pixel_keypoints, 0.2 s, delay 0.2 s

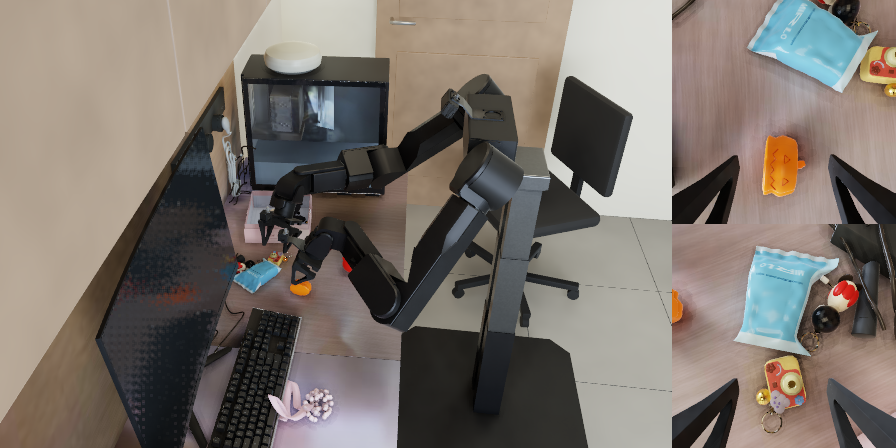R -176 62 1958, -26 96 13, -85 -29 43, 69. L -103 134 1848, -48 67 57, 18 -56 81, 69. Camera 1217, 0 -83 -56

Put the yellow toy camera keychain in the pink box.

R449474499453540498425525500 L484531500467557502459590498
